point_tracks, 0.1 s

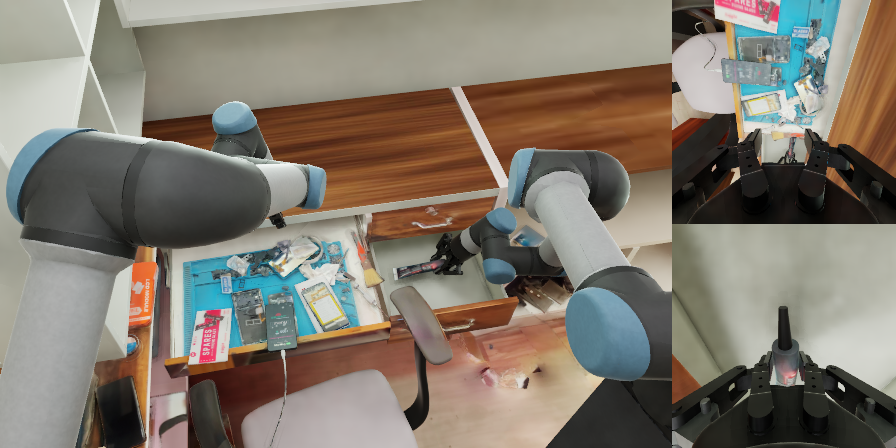R 306 122 1679, -47 46 76, 17 89 -43, 31. L -131 -26 1247, 20 59 79, -26 -74 62, 54. Camera 1431, 0 -64 -77
0: (462.8, 247.4, 1.588)
1: (435.3, 256.8, 1.690)
2: (439.5, 272.2, 1.668)
10: (260.9, 177.7, 1.152)
11: (274.1, 200.7, 1.270)
12: (280.7, 224.8, 1.224)

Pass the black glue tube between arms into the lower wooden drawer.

0: (461.6, 250.1, 1.605)
1: (435.4, 263.1, 1.701)
2: (437.4, 270.4, 1.690)
10: (260.8, 177.7, 1.152)
11: (274.0, 200.7, 1.270)
12: (280.6, 224.9, 1.224)
